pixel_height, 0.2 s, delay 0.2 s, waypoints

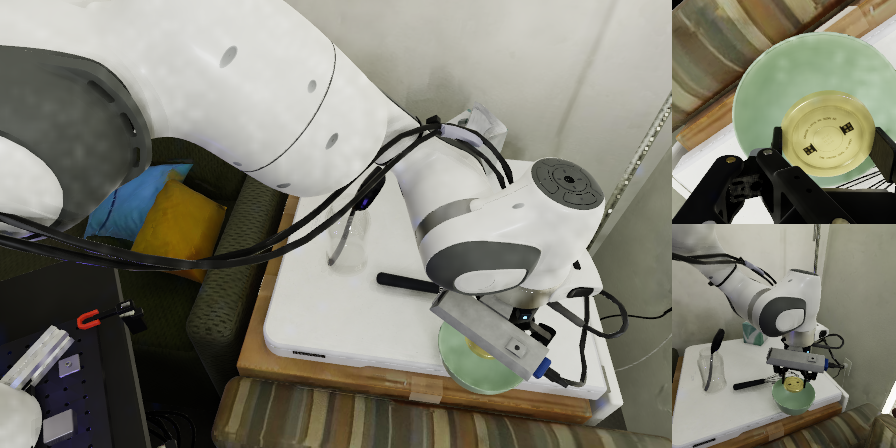R 235 625 328, 4 100 5, -71 -1 70, 66. Camera 739, 0 74 67, 100 0 0

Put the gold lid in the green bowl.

R489335113499500500461
